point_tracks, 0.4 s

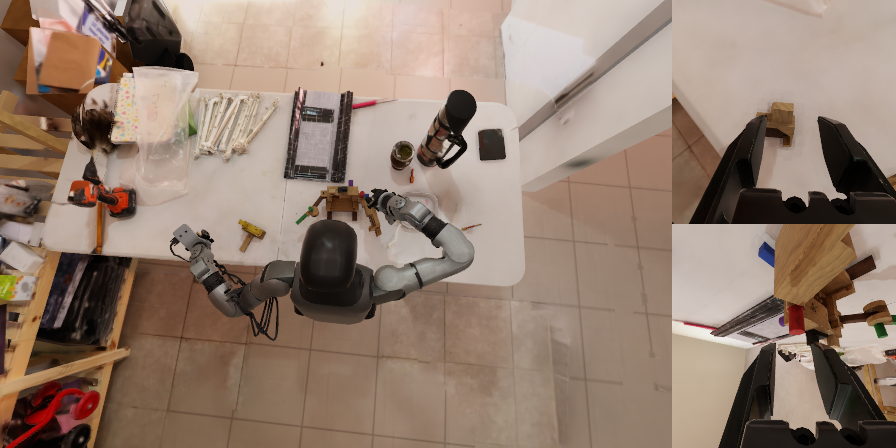R 109 -96 920, -44 -31 84, -74 66 -14, 28. L -487 42 989, -46 -36 81, 75 -65 13, 42. Camera 1044, -1 -21 -98
0: (391.0, 204.0, 0.819)
1: (374.4, 190.2, 0.923)
2: (363.9, 199.5, 0.917)
10: (201.0, 250.9, 0.892)
11: (205.8, 230.2, 0.993)
12: (191.5, 241.7, 0.985)

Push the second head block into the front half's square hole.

0: (391.0, 204.0, 0.819)
1: (374.4, 190.1, 0.923)
2: (363.9, 199.5, 0.917)
10: (199.6, 251.2, 0.888)
11: (203.8, 230.5, 0.989)
12: (189.6, 242.1, 0.980)
